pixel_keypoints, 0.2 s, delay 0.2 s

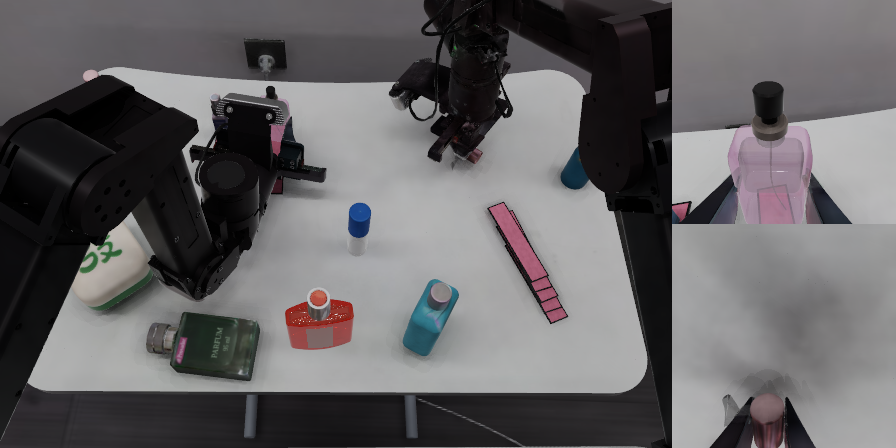R 171 -99 800, 9 52 85, 61 -70 36, 18. L -81 -132 800, 20 -77 60, 98 19 -9, 39. Camera 691, 1 -45 -89

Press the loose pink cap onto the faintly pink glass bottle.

R651261462614372468622354467 L412450500456354501421345499
